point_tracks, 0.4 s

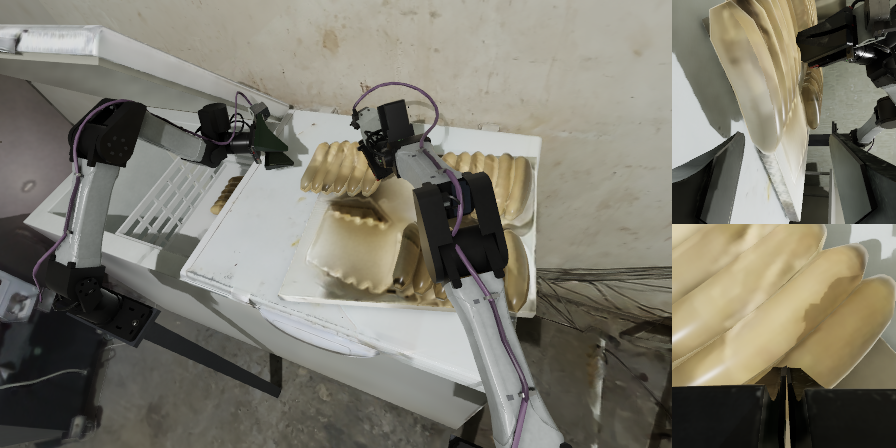R 94 -141 878, -34 -13 93, 80 -56 21, 0. L -129 -182 900, 100 -1 -5, -5 -32 -95, 69. Camera 980, -19 -56 -81
0: (396.6, 167.6, 0.766)
1: (370.0, 170.7, 0.876)
2: (376.1, 166.5, 0.880)
10: (240.9, 154.9, 0.906)
11: (282.8, 144.8, 0.857)
12: (289.4, 162.4, 0.942)

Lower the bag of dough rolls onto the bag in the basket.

10: (241.3, 167.0, 0.921)
11: (284.4, 158.9, 0.882)
12: (287.7, 180.3, 0.958)
